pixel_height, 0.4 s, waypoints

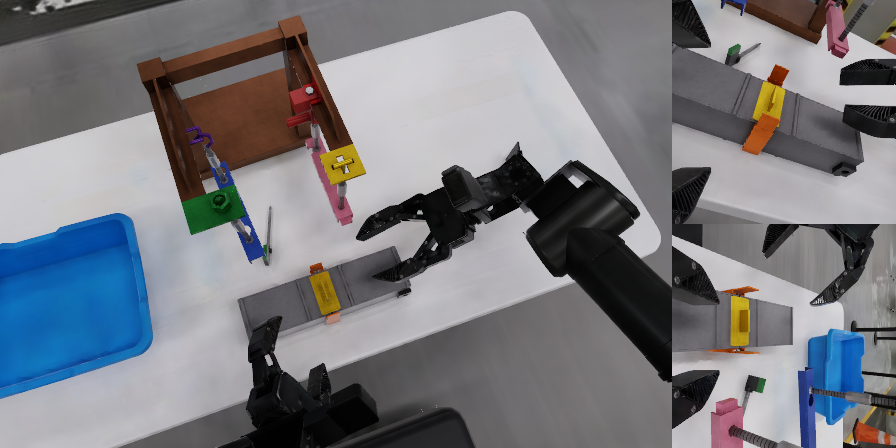R 54 715 213, -82 50 -28, -33 -1 94, 60. L -57 732 90, 6 67 74, 57 58 -58, 98. Camera 817, 0 94 35, 100 0 0

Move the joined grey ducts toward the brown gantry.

R400262094500499500532 L306321095474508506499
